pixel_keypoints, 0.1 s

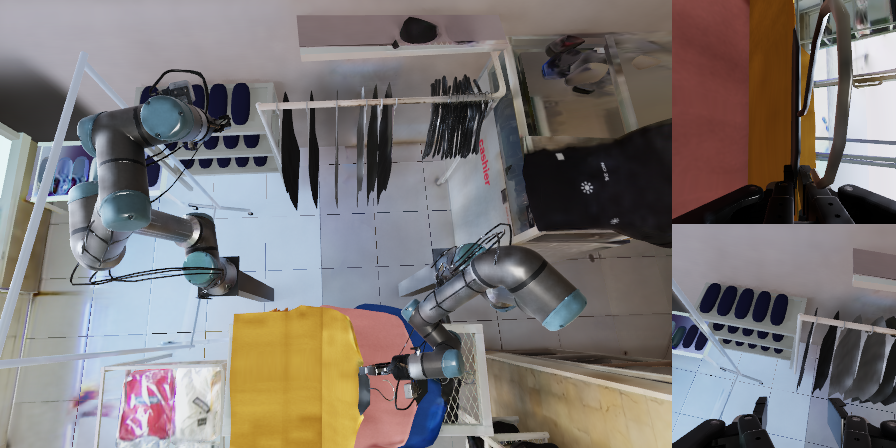R -322 -242 925, -9 -19 98, 98 -22 5, 53. L 92 485 1203, -84 26 48, -53 -22 -82, 7. Camera 1492, 0 -26 -96

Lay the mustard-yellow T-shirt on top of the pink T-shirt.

R362354500363364500388355500 L565712516532716517534716510
